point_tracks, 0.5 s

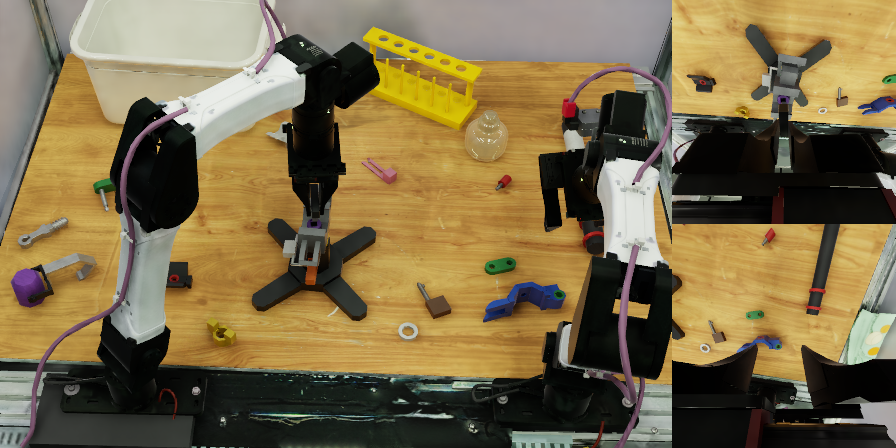R 348 -9 1370, -8 13 99, 99 -9 10, 67. L -31 -33 1368, -1 55 83, 100 -5 5, 12. Camera 1199, 0 -64 -77
0: (603.3, 205.4, 1.251)
1: (544.5, 220.3, 1.365)
2: (601.8, 215.0, 1.374)
10: (314.8, 151.1, 1.268)
11: (325.9, 201.1, 1.369)
12: (304.3, 202.1, 1.368)

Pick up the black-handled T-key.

0: (602.3, 202.8, 1.256)
1: (543.9, 215.9, 1.371)
2: (601.0, 209.3, 1.379)
10: (314.8, 151.1, 1.268)
11: (322.0, 201.3, 1.369)
12: (308.3, 201.9, 1.368)
